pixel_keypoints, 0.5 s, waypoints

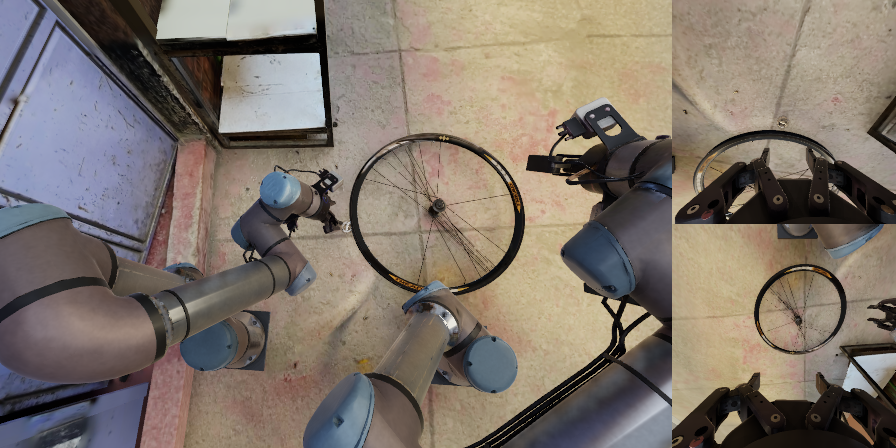R 402 -109 594, 6 -23 97, -100 -8 5, 88. L -2 -31 957, 40 14 91, -30 -91 27, 61. Camera 1083, -4 -28 -96

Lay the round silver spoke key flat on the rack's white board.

L477484592496480574499512577
